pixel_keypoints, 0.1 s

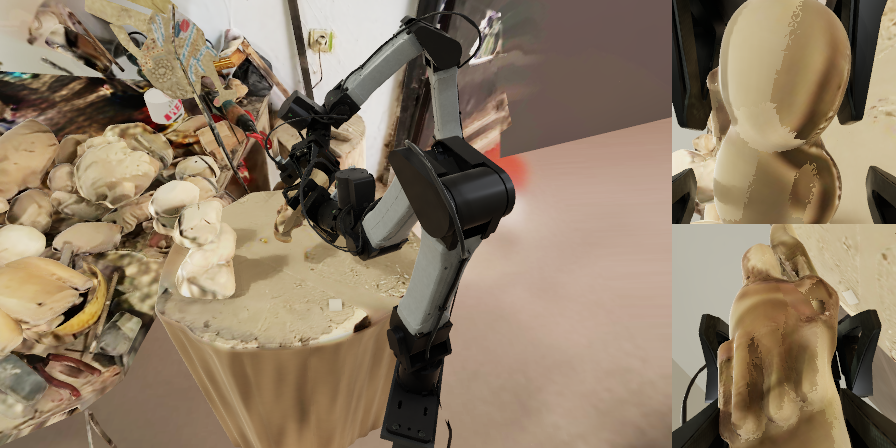R -48 -84 933, -5 80 -59, 57 51 65, 58. L -69 -39 919, -63 -24 74, 55 53 64, 97. Camera 662, 1 -79 -61

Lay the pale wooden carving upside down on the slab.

R481382500472433514483448486 L500487505481490507446442502
